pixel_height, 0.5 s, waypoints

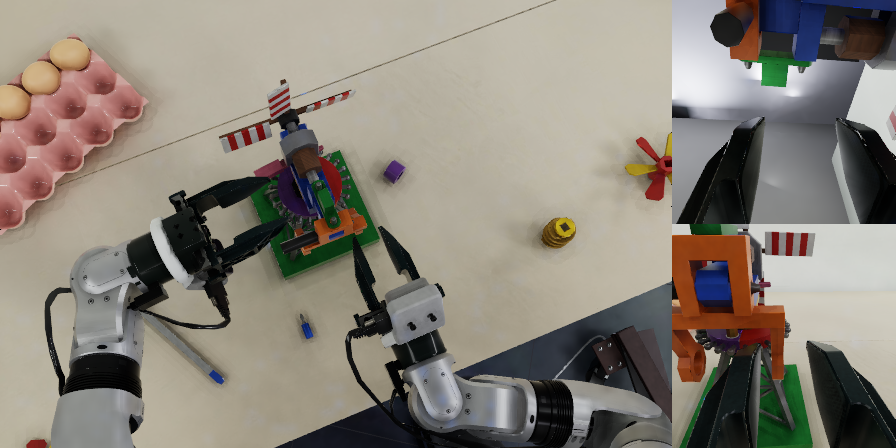R 36 694 182, -39 -4 92, 92 -1 39, 25. L -63 616 198, 90 -7 44, -43 9 90, 40. Camera 829, 0 96 28, 100 0 0

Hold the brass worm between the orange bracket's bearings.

R419229177494480481502 L231176236497478473542
